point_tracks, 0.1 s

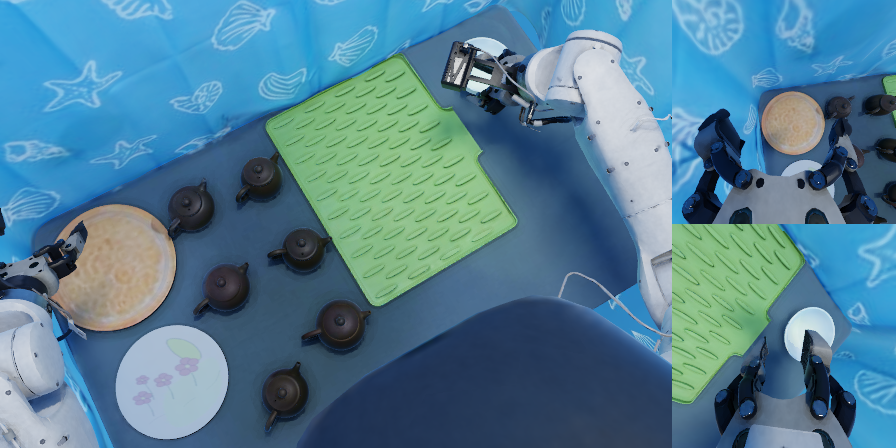R 241 -241 1024, -39 -16 91, 29 -96 -5, 48. L -416 26 827, -27 -53 80, 94 -34 9, 120. Camera 1029, 0 -26 -97
0: (523.8, 80.0, 0.915)
1: (470.7, 102.8, 1.026)
2: (482.5, 64.7, 1.022)
10: (22.6, 297.1, 0.731)
11: (85.3, 225.4, 0.833)
12: (-14.2, 259.8, 0.821)

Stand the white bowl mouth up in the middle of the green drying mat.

0: (528.4, 73.9, 0.925)
1: (477.1, 97.4, 1.037)
2: (487.5, 60.3, 1.033)
